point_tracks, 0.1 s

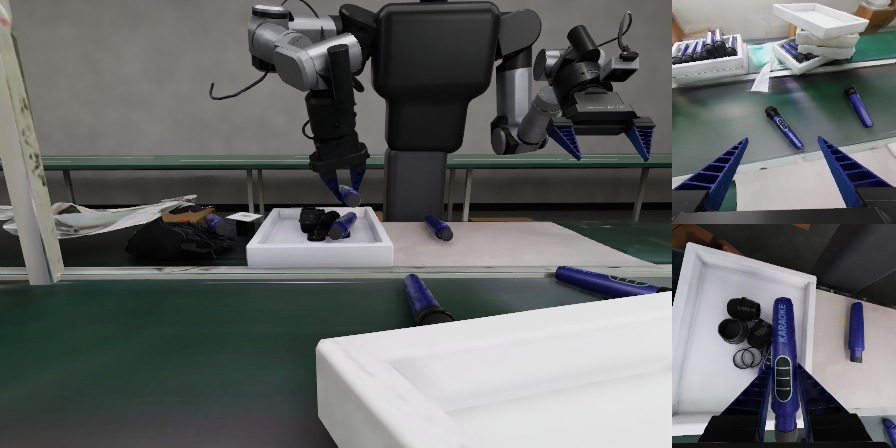R 24 -67 794, 14 71 69, 96 -25 7, 34. L 476 -119 610, -12 78 -61, -99 -4 14, 103. Camera 262, 0 -97 -26
0: (339.7, 148.3, 0.711)
1: (334.9, 197.2, 0.792)
2: (358.2, 191.1, 0.796)
10: (590.0, 113.7, 0.684)
11: (573.3, 154.3, 0.619)
12: (651.9, 155.5, 0.602)

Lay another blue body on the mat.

0: (349.2, 150.5, 0.725)
1: (351.2, 196.1, 0.808)
2: (359.6, 193.9, 0.809)
